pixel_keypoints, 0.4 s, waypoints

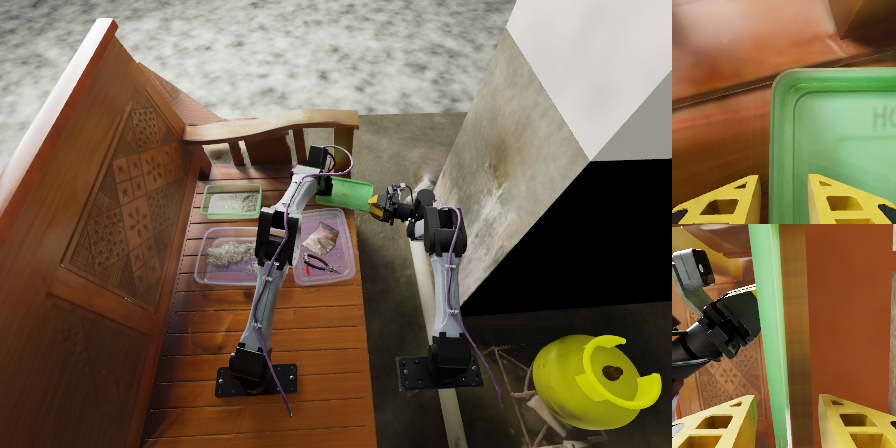R 119 -64 1197, -97 -20 13, -1 57 82, 27. L -54 -128 1218, 9 1 100, 98 16 -9, 19. Camera 971, 0 -54 -84

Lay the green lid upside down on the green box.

R568480500534462496532477503 L478440501489446501481445500
